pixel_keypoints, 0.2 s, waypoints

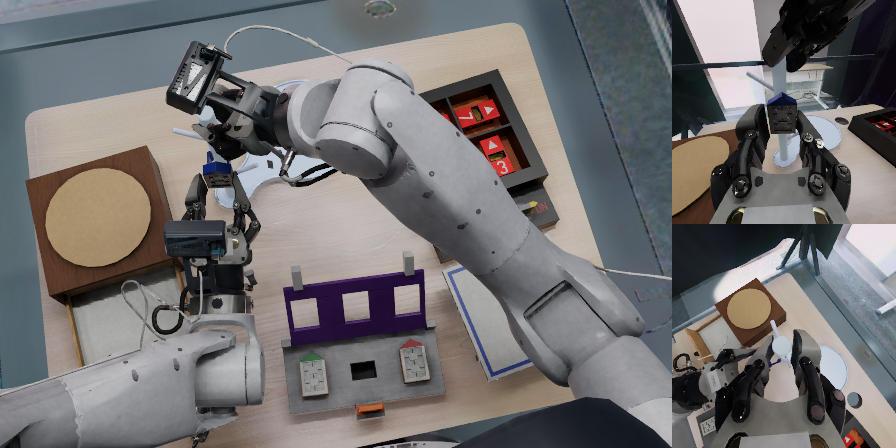R -158 -123 875, -77 -9 63, 34 -89 30, 22. L -148 -58 920, -4 -99 15, 100 -4 2, 37. Camera 1029, 0 -32 -95

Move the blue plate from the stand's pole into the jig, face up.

R441347500360381497381314505 L385573499390432500375432501
